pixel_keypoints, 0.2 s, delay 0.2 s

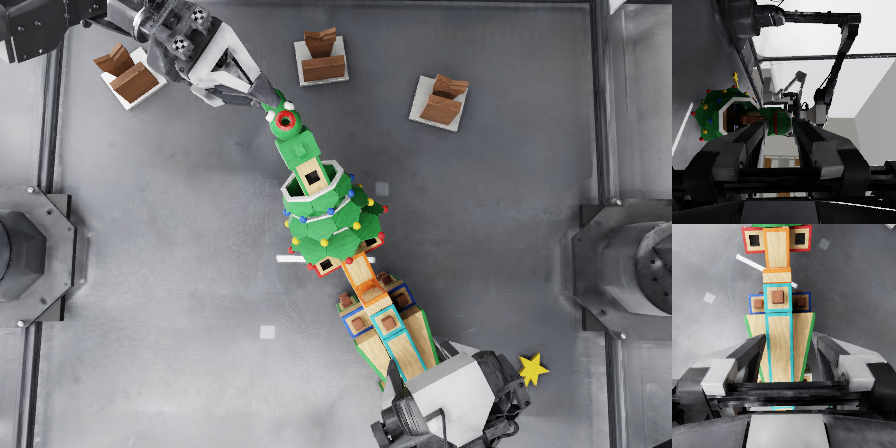R 92 150 532, -26 -42 87, 88 -47 4, 51. L -67 -127 478, 85 53 6, 8 -1 -100, 25. Camera 712, 1 -9 -100

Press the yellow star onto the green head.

R697841461609746484656710489 L339244392451349417452356369
